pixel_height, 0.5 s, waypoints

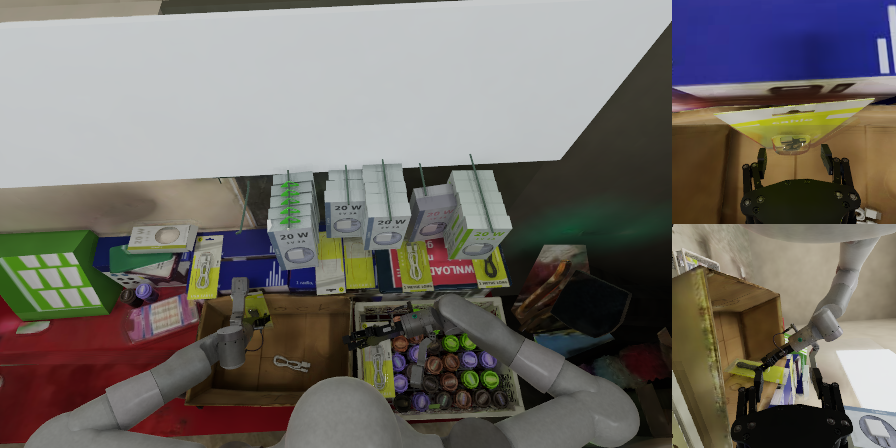R 21 960 190, -96 19 -23, -20 -98 5, 60. L -275 1109 293, -5 87 50, 100 0 10, 67. Camera 1237, -2 87 49, 100 2 0

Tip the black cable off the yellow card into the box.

R352343278500500500501 L254319110499500499501
